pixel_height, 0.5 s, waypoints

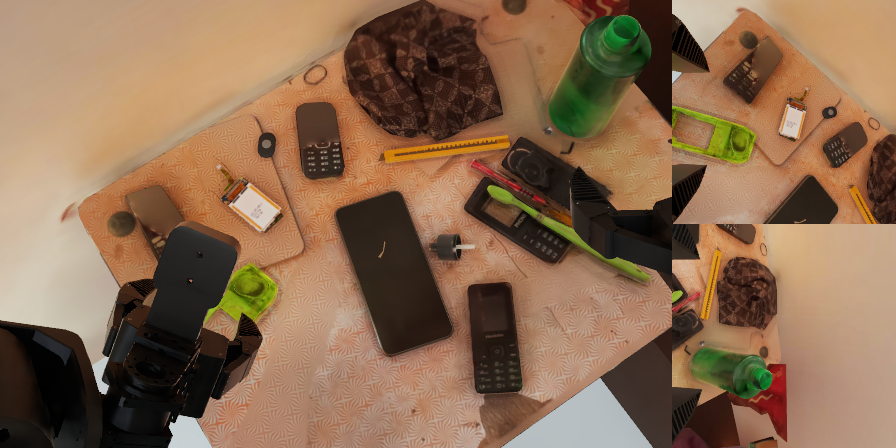R 235 626 272, -26 57 78, 94 -3 34, 94. L -125 742 167, 4 85 53, 92 17 -34, 74. Camera 850, 0 95 32, 100 0 0

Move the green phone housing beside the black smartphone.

L209323055437530514491
